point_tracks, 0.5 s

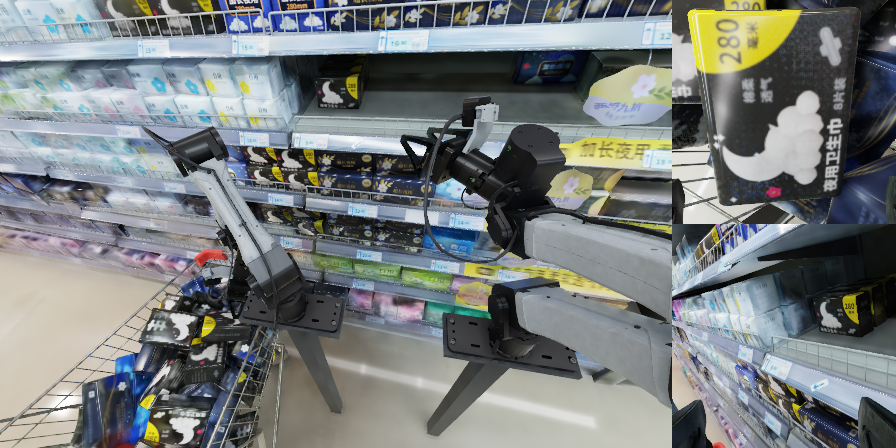R 154 -157 533, -63 -62 48, 76 -35 55, 75. L -283 226 837, -28 92 26, -28 -34 90, 98. Camera 404, -10 -67 -73
0: (477.7, 172.5, 0.476)
1: (404.4, 142.5, 0.507)
2: (436.1, 132.6, 0.559)
10: (245.0, 266.0, 0.805)
11: (237.2, 292.2, 0.890)
12: (236.1, 316.3, 0.783)

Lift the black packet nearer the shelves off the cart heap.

0: (477.7, 172.5, 0.476)
1: (404.6, 142.4, 0.508)
2: (436.0, 132.7, 0.559)
10: (238.8, 279.3, 0.824)
11: (234.3, 307.0, 0.904)
12: (233.4, 329.6, 0.795)
